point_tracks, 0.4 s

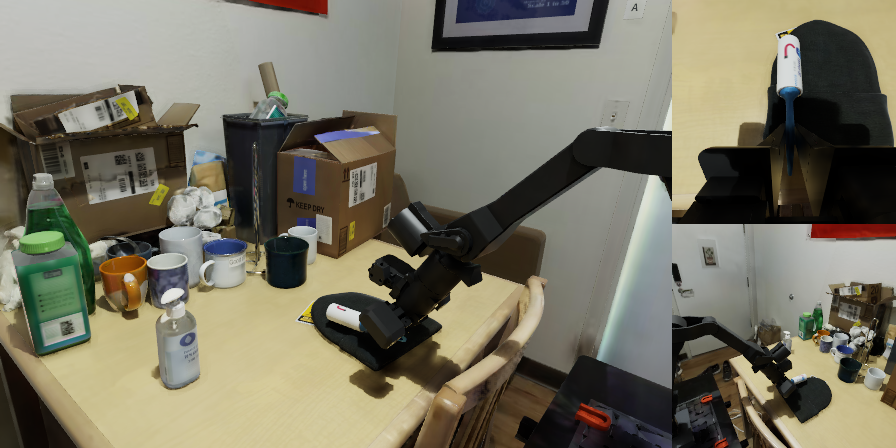R 85 182 708, -43 68 59, 66 -21 72, 8. Camera 454, 4 -95 -32
0: (425.4, 289.6, 0.637)
1: (381.5, 334.8, 0.698)
2: (390.9, 328.3, 0.718)

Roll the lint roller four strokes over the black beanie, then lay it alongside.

0: (423.2, 290.0, 0.640)
1: (381.1, 334.6, 0.703)
2: (388.2, 329.7, 0.718)
